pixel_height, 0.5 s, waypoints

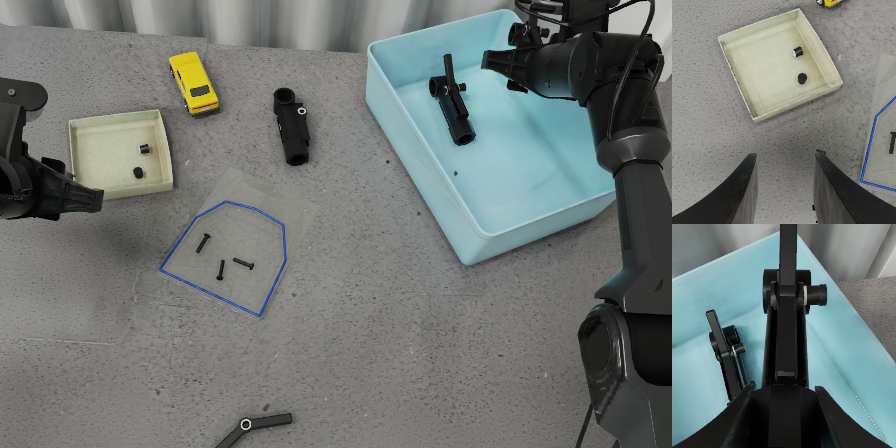R 299 553 555, 3 75 66, 100 4 -9, 30. L -228 549 355, 10 80 59, 99 -1 -16, 27. Camera 714, 9 86 51, 99 -11 0

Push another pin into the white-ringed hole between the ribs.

R549080165492496496470 L039181165501499502500
